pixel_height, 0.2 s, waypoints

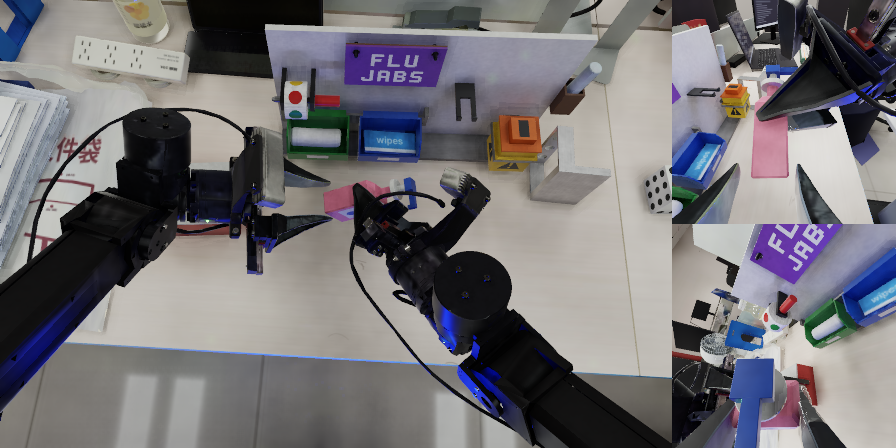R 41 552 213, -49 27 83, 51 86 2, 40. L -13 558 212, 97 25 6, 6 0 -100, 40. Camera 759, 1 95 31, 100 -1 0

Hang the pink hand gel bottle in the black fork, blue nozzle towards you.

R424195169508511440488 L236222214493470511501
